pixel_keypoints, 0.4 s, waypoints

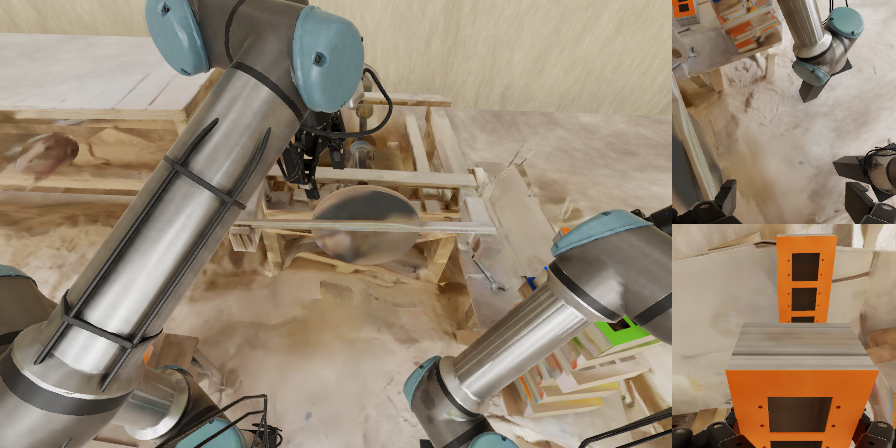R 718 67 848, -52 50 69, -21 71 -67, 82. L -15 -71 559, 21 75 62, -46 64 -62, 88. Camera 896, 1 -68 -73

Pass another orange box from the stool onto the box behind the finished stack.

R838530511775541504789580515 L474341500
